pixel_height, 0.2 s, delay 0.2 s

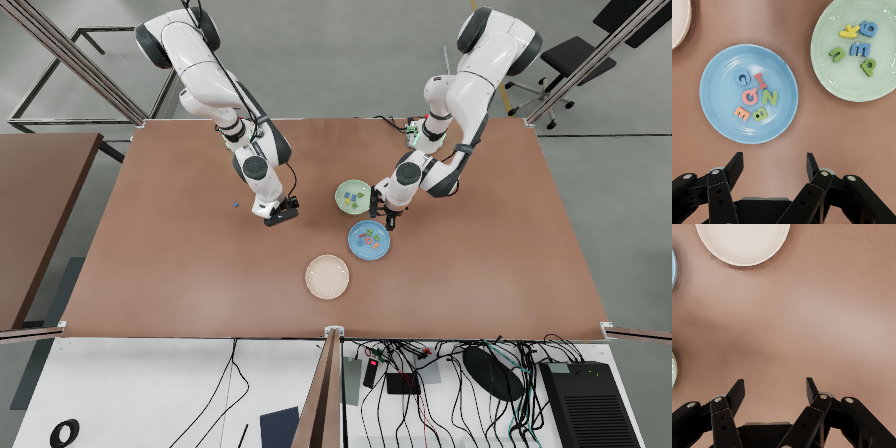R -229 866 351, 0 100 0, -92 0 -39, 74. L 214 891 337, 4 100 -1, 13 0 99, 75. Camera 1051, -1 94 33, 100 1 0

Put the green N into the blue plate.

R285214185500500500500 L389217163500502504499
